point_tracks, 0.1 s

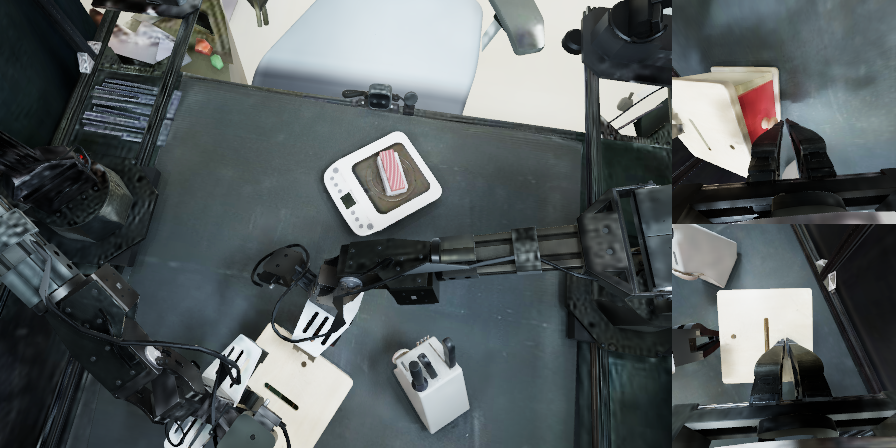R -105 256 574, 42 52 74, -56 79 -24, 0. L -20 180 668, -20 56 80, 50 -64 57, 0. Camera 745, 0 -30 -96
0: (201.8, 390.6, 0.485)
1: (263.7, 404.2, 0.576)
2: (254.9, 417.3, 0.571)
10: (338.6, 306.0, 0.572)
11: (326.8, 331.5, 0.674)
12: (320.2, 341.5, 0.662)

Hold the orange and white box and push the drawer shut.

0: (202.1, 390.1, 0.489)
1: (262.5, 402.7, 0.581)
2: (253.7, 415.7, 0.577)
10: (350.0, 290.9, 0.573)
11: (338.2, 316.1, 0.678)
12: (327.6, 332.2, 0.659)
